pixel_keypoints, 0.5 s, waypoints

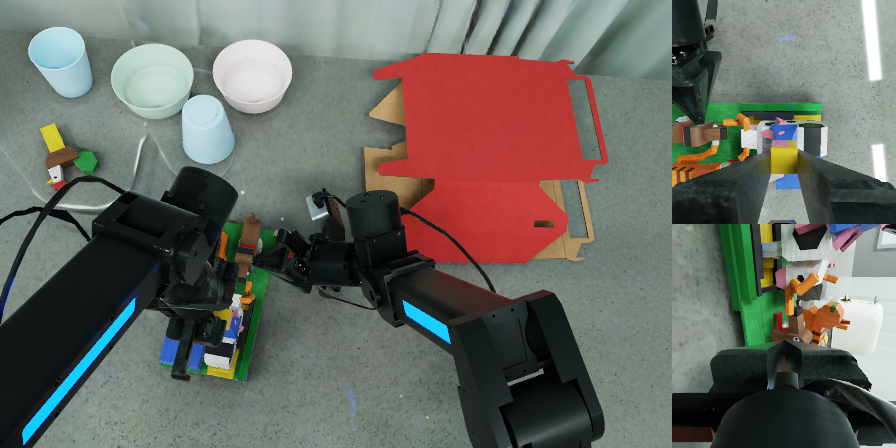R -101 52 840, -90 0 44, -39 -46 -79, 0. L -135 109 730, 9 42 90, -17 90 -40, 20. Camera 853, 8 -40 -91

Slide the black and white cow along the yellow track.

L358566510385638512391604505
